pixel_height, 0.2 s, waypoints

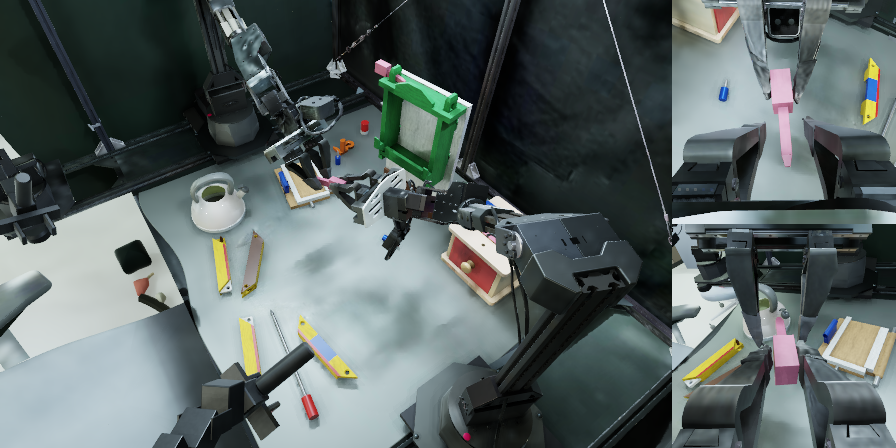R -1 594 611, -81 28 51, 56 16 81, 16. L -31 601 628, 52 69 -50, -55 -18 -82, 29. Camera 794, -1 76 65, 100 1 0

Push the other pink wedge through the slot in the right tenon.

R338184201500500500484 L323181193500500500501
